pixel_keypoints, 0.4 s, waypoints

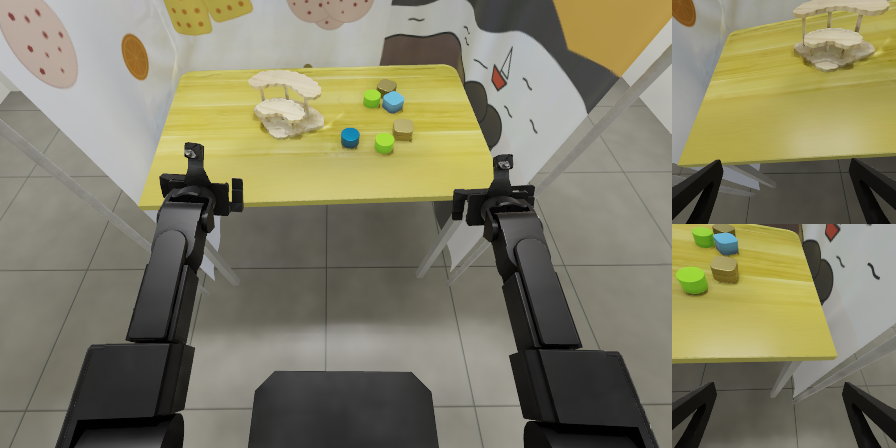R 316 -67 644, 14 -45 88, 98 -4 -18, 99. L -263 -90 631, -11 -50 86, 99 5 16, 99. Base. Camera 668, 0 -50 -86

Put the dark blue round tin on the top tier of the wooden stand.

L360474500 B519507500
